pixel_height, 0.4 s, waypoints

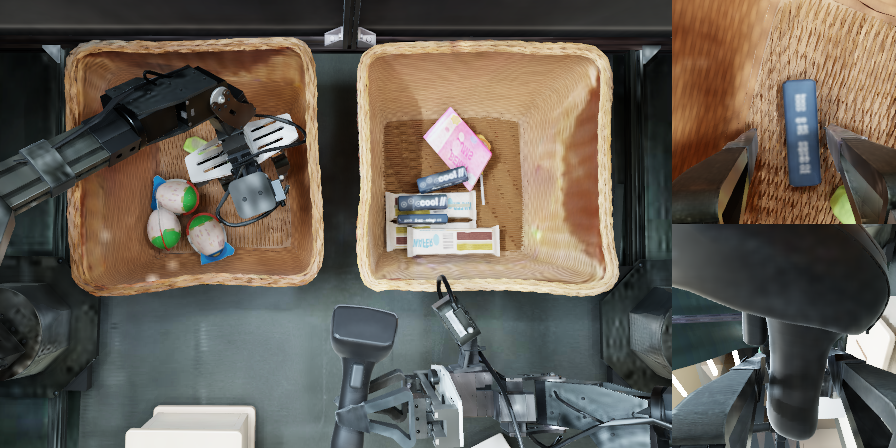R 11 560 -168, -100 2 -1, 2 100 -1, 37. L -105 776 100, 17 91 -38, -92 1 -39, 43. Camera 801, 0 100 5, 100 0 0

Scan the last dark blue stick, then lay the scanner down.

R345409240500500500463 L262186011498500503501
